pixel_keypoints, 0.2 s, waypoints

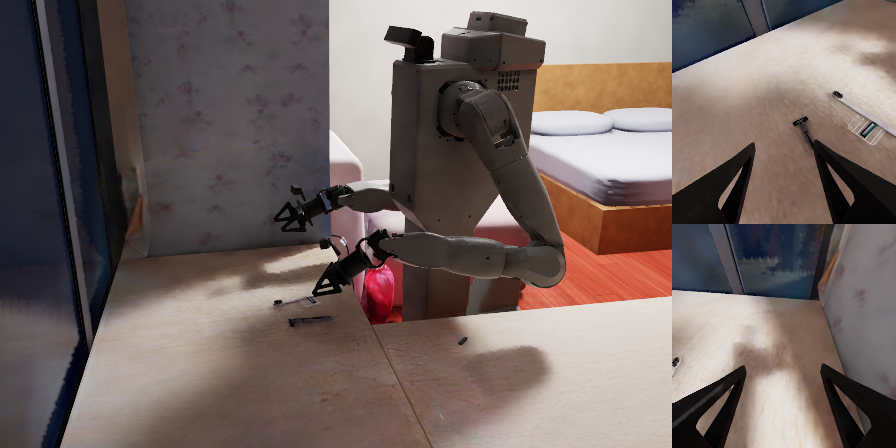R -181 -1 2137, -89 42 -18, -34 -33 88, 89. L -47 173 1725, -80 57 19, 14 -14 98, 70. Camera 876, 0 -94 -34

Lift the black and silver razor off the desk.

R478477500450507502441493498 L512558495483595497474603503
